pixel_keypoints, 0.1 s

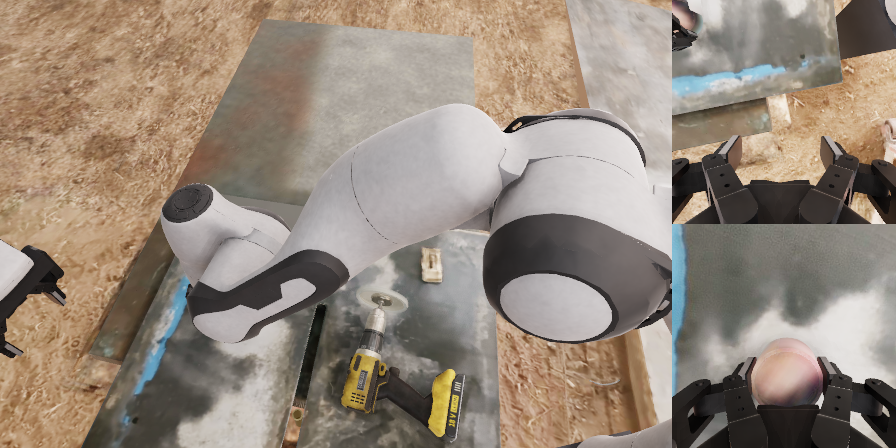R -193 168 826, 0 60 80, 100 2 -1, 53. L -410 135 594, 0 60 80, -38 74 -56, 70. Camera 782, 0 -60 -80

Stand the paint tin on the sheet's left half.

R386585500390631500408632500 L147582500174694498227605502
